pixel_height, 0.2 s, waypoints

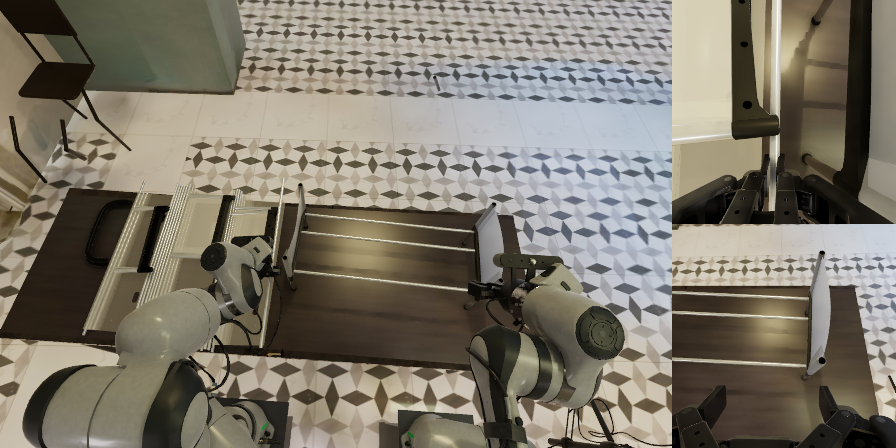R 394 785 261, 5 87 49, 100 -2 -7, 90. L -192 1070 390, 22 95 24, 98 -22 -4, 10. Camera 1175, 2 88 48, 100 -2 0

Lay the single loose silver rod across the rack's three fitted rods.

L271274108501500499490
